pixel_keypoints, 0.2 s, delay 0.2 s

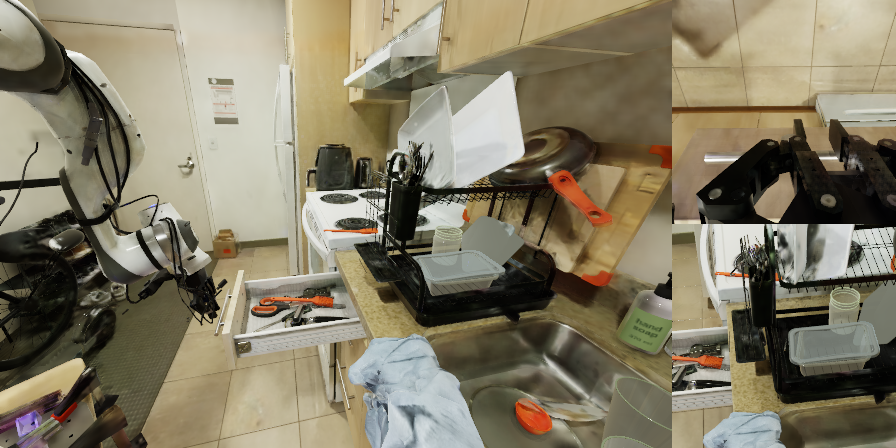R -369 263 762, 24 89 39, -21 -35 91, 27. Camera 432, 1 -93 -35

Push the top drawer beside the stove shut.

R383579521400635516403616525
